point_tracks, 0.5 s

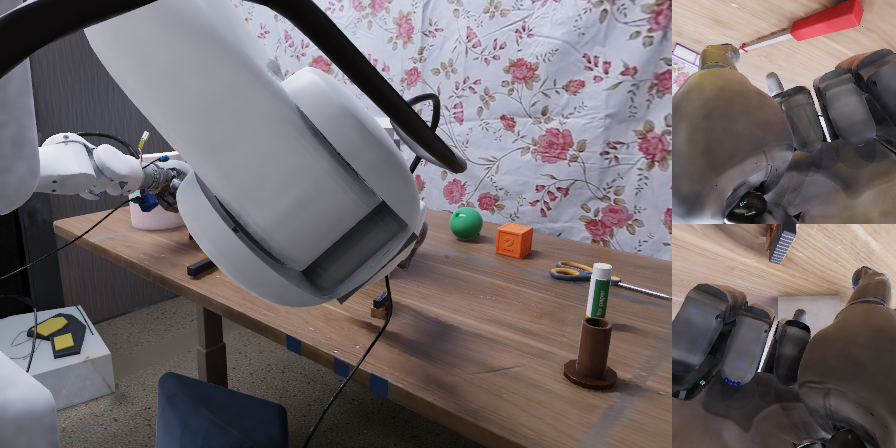R 37 68 913, -23 77 60, -67 32 -67, 59, tips -64 -134 232, -62 -204 232, -25 -142 131, -7 -151 124, 12 -154 121. L -247 -35 1236, 63 68 38, -28 -26 92, 34, tips -55 143 227, -55 187 227, -20 145 129, -1 149 123, 18 154 119. Camera 394, 0 -96 -28
0: (381.3, 207.2, 0.841)
1: (375.9, 258.9, 0.940)
2: (342.9, 277.7, 0.887)
3: (-0.064, -0.134, 0.232)
4: (-0.062, -0.204, 0.232)
5: (-0.025, -0.142, 0.131)
6: (-0.007, -0.151, 0.124)
7: (0.012, -0.154, 0.121)
10: (176.1, 166.6, 1.190)
11: (216.7, 204.5, 1.261)
12: (219.3, 210.6, 1.211)
13: (-0.055, 0.143, 0.227)
14: (-0.055, 0.187, 0.227)
15: (-0.020, 0.145, 0.129)
16: (-0.001, 0.149, 0.123)
17: (0.018, 0.154, 0.119)

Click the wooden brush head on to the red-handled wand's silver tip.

0: (396.9, 201.9, 0.849)
1: (394.5, 266.0, 0.929)
2: (370.3, 284.5, 0.863)
4: (-0.062, -0.203, 0.232)
10: (167.7, 167.1, 1.211)
11: (203.1, 206.6, 1.288)
12: (207.0, 213.2, 1.237)
14: (-0.055, 0.186, 0.227)
